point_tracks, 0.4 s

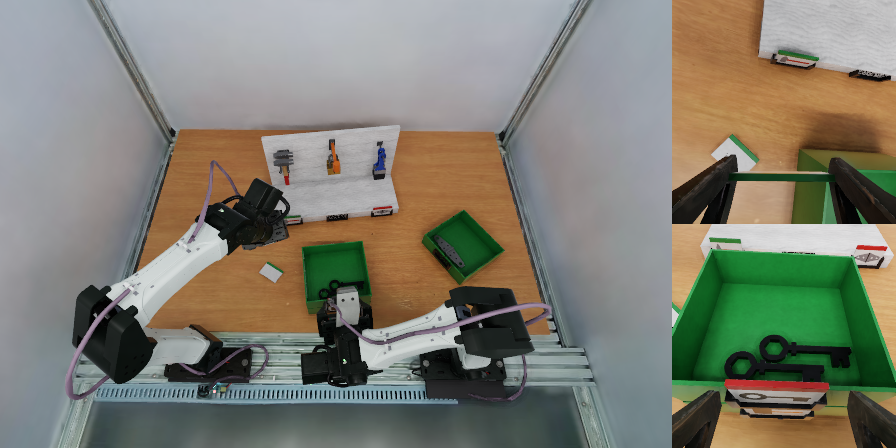R 14 189 863, -10 -49 86, 99 -12 5, 75. L -155 17 893, 11 4 99, 95 -30 -10, 55. Camera 951, 1 -50 -86
0: (348.9, 343.9, 0.759)
1: (322.1, 307.1, 0.861)
2: (362.0, 301.7, 0.865)
10: (255.7, 229.6, 0.774)
11: (286.5, 226.3, 0.890)
12: (257.7, 235.4, 0.897)

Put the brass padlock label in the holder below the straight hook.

0: (379.6, 345.0, 0.711)
1: (353.6, 306.5, 0.822)
2: (396.1, 310.8, 0.823)
10: (306.4, 219.7, 0.869)
11: (313.8, 210.3, 0.986)
12: (301.3, 211.8, 0.986)
